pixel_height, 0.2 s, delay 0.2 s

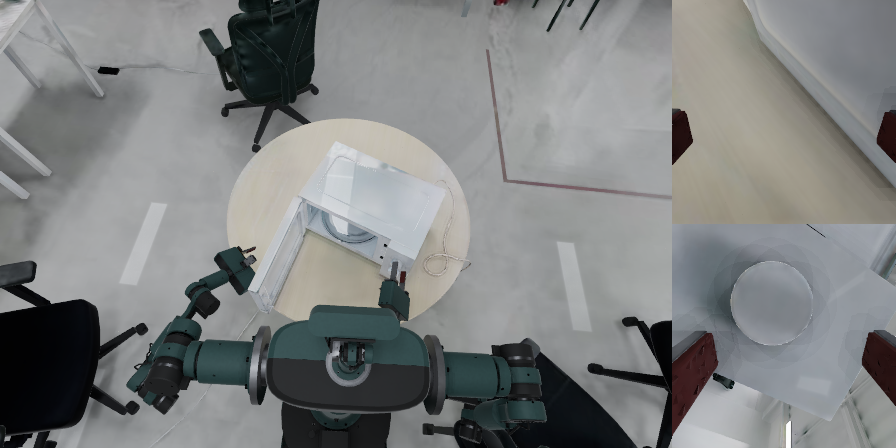R 232 1161 446, 20 1 98, -49 -87 10, 65. L -241 1258 520, 56 57 60, 62 18 -76, 86. Camera 1358, 2 88 47, 100 -2 0

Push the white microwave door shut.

R399270197500500500501 L276261073475487484500
